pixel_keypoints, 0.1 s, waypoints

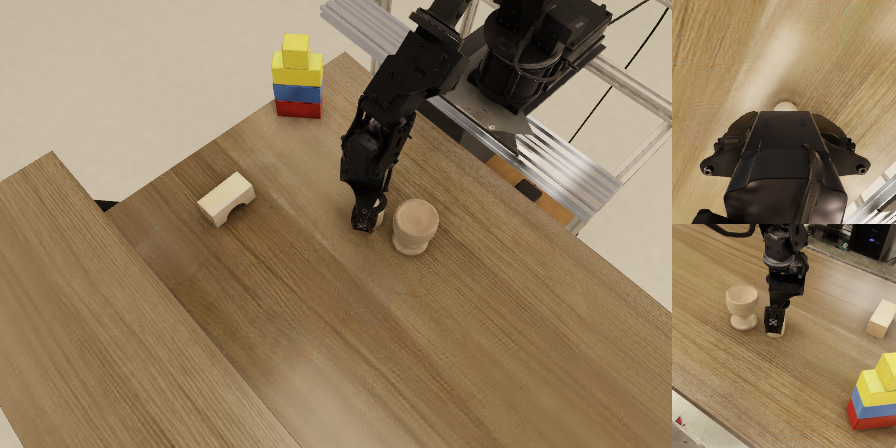R 42 -25 582, -1 47 88, 30 -84 45, 49. Camera 546, 0 -46 -89

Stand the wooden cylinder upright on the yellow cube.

R545385527528516522545438523
